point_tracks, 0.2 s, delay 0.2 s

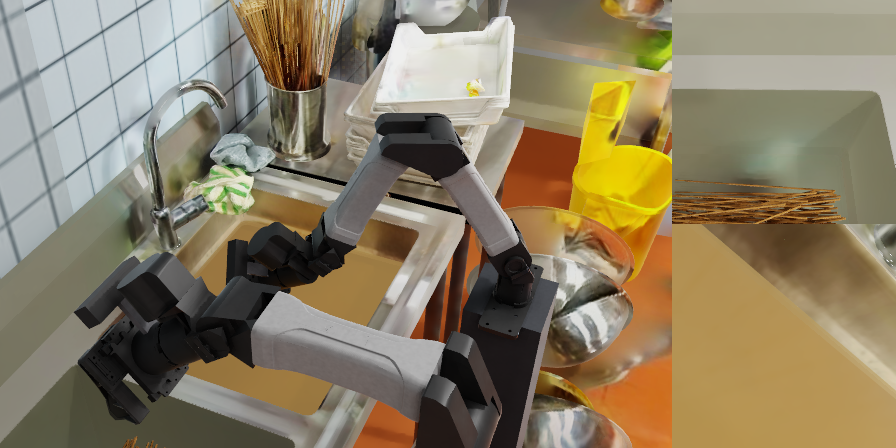R -142 116 1557, -66 18 73, 1 -97 25, 30. L -246 207 1014, -70 32 64, 40 -57 72, 72. Camera 1287, 0 -79 -62
0: (300.5, 276.5, 1.469)
1: (260.4, 298.3, 1.550)
2: (261.3, 272.2, 1.563)
10: (193.1, 372.3, 0.937)
11: (157.0, 366.0, 1.048)
12: (113.7, 419.7, 0.981)

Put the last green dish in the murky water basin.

0: (313.6, 224.5, 1.438)
1: (272.6, 256.9, 1.512)
2: (274.0, 232.1, 1.532)
10: (193.0, 372.4, 0.937)
11: (157.2, 366.1, 1.048)
12: (113.5, 420.1, 0.981)
